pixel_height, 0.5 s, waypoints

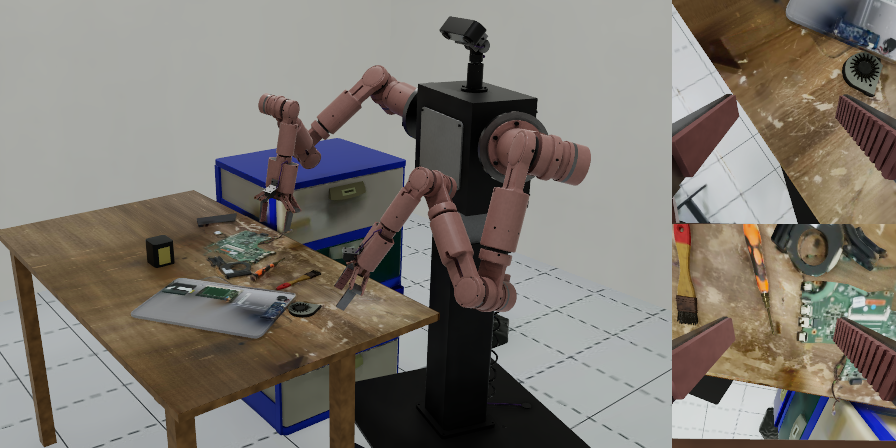R -173 732 1987, -16 99 -5, -80 -10 59, 81. L 6 739 1540, -52 85 4, -4 -8 100, 81. Camera 842, 0 34 94, 100 0 0

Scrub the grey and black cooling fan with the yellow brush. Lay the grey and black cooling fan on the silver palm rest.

R285263060505517481500 L312291057499544541500
